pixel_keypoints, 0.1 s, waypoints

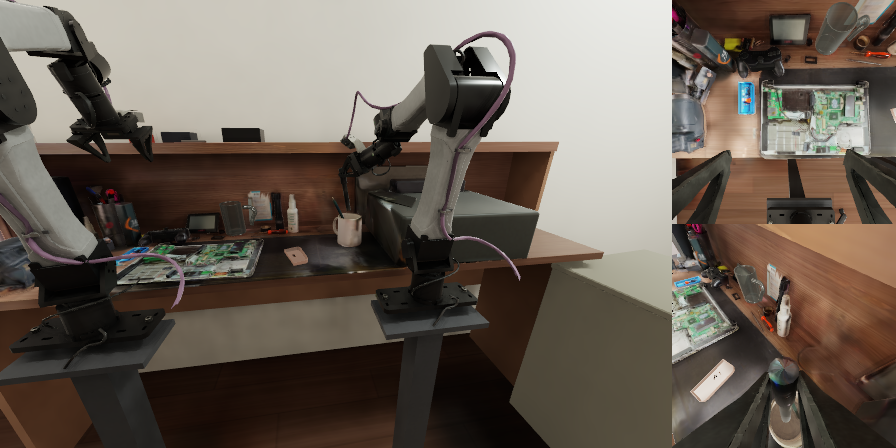R 27 -164 766, -71 31 63, 53 -35 77, 20. L -506 -163 576, -6 68 73, 99 -5 13, 90. Camera 338, 0 -95 -32

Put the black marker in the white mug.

R536414505507439531513436516 L260323500
